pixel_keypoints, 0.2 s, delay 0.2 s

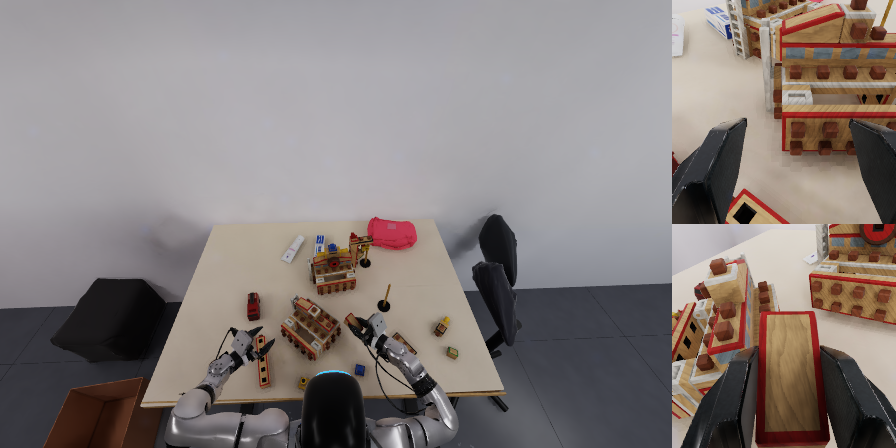R 60 332 885, -74 -33 59, 68 -37 64, 31. L -229 363 862, 61 -35 71, 77 45 -44, 58. Camera 1004, 1 -70 -72

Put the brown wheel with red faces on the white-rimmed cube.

R526666479494641492498635468 L399705500440678497422653502
